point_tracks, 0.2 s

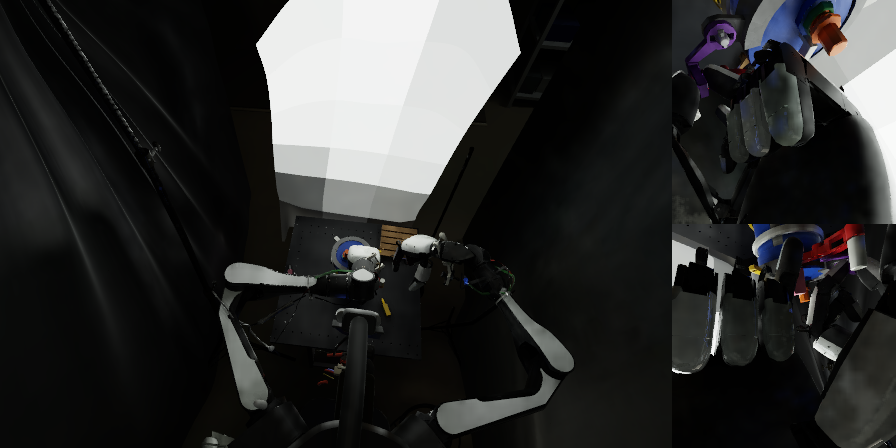R 210 160 1124, -67 73 15, 51 60 -62, 64, tips 35 117 71, 40 28 77, 22 74 4, 36 74 -10, 49 73 -28. L 101 174 1117, 37 62 69, -13 -70 70, 5, tips 25 -86 80, 24 -52 81, 23 -73 23, 40 -70 13, 57 -68 2. Camera 1168, 3 -56 -83
0: (432.4, 248.1, 1.106)
1: (396.2, 267.2, 1.150)
2: (413.3, 285.9, 1.098)
3: (0.035, 0.117, 0.071)
4: (0.040, 0.028, 0.077)
5: (0.022, 0.074, 0.004)
6: (0.036, 0.074, -0.010)
7: (0.049, 0.073, -0.028)
10: (356.3, 259.3, 1.034)
11: (368.6, 278.0, 1.125)
12: (370.2, 284.8, 1.108)
13: (0.025, -0.086, 0.080)
14: (0.024, -0.052, 0.081)
15: (0.023, -0.073, 0.023)
16: (0.040, -0.070, 0.013)
17: (0.057, -0.068, 0.002)

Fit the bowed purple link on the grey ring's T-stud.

0: (432.4, 248.1, 1.107)
1: (395.7, 266.5, 1.152)
2: (414.0, 286.6, 1.097)
3: (0.035, 0.116, 0.071)
4: (0.040, 0.029, 0.077)
10: (357.1, 260.4, 1.033)
11: (369.3, 277.9, 1.126)
12: (371.5, 283.1, 1.112)
